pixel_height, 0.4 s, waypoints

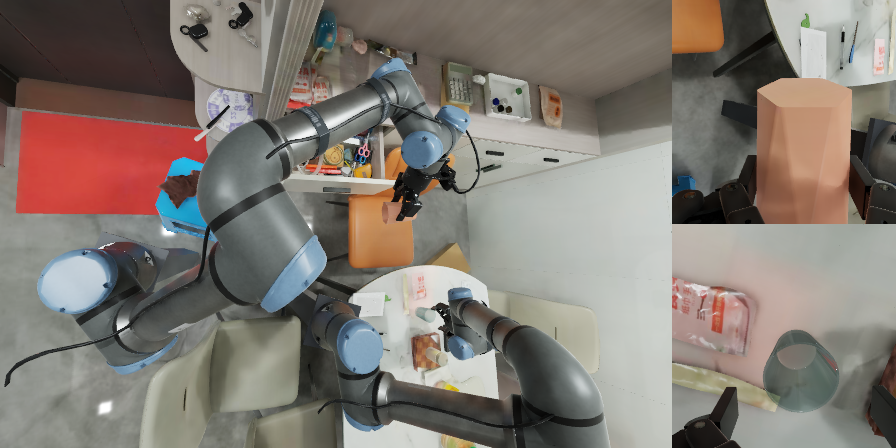R 812 973 -298, -1 100 0, 37 0 -93, 87. L 456 706 114, 3 81 -58, -8 -58 -81, 61. Camera 1086, 34 94 9, 94 -34 0

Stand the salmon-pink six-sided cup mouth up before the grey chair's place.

R436317113500500500501 L409236381447448527479
